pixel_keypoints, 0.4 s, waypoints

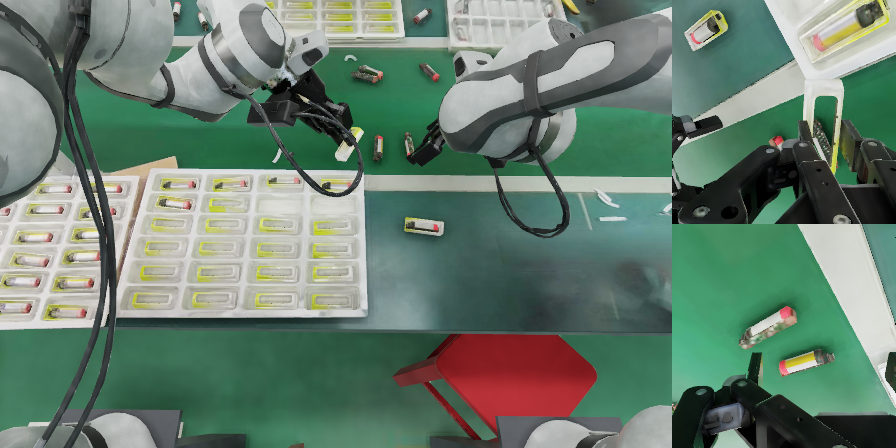R 173 -161 789, -35 21 91, -54 75 -38, 87. L 18 -172 779, 57 52 64, -65 -18 74, 26. Camera 714, 0 -45 -89

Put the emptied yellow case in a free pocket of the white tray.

R608344487603372490568421495 L464317481493385478499388502
